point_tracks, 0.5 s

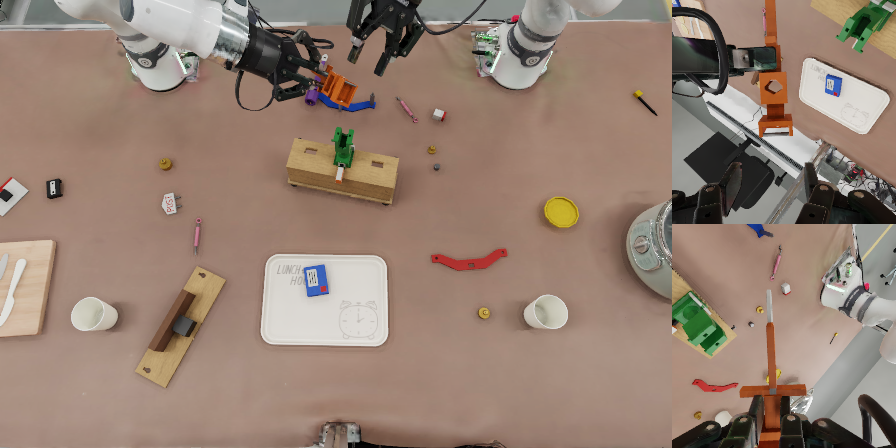R -23 -277 803, 79 14 59, 42 -83 -36, 14. L 54 -272 715, -43 83 37, 80 15 58, 52. Camera 1050, -2 -33 -94
0: (268.4, 55.6, 0.732)
1: (320.4, 87.9, 0.809)
2: (327.7, 70.9, 0.797)
10: (401.9, -8.2, 0.671)
11: (383.1, 72.0, 0.736)
12: (351.3, 56.2, 0.694)

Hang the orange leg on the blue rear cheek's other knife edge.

0: (267.8, 56.1, 0.732)
1: (321.4, 85.0, 0.806)
2: (325.7, 75.0, 0.799)
10: (389.9, -1.3, 0.695)
11: (372.5, 75.7, 0.760)
12: (341.6, 60.8, 0.717)
